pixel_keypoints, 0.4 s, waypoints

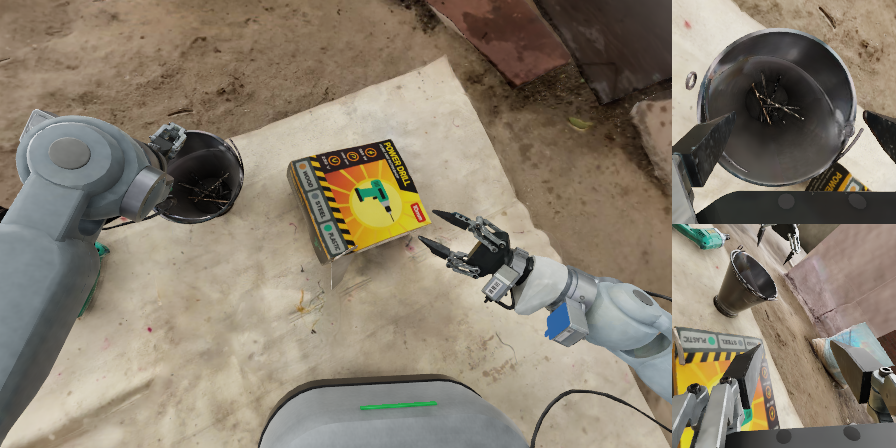R 164 5 508, -86 -46 22, 23 -73 -64, 60. L -315 -113 556, -28 -21 94, 48 -87 -5, 101. Camera 852, 12 -18 -98

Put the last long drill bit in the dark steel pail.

done
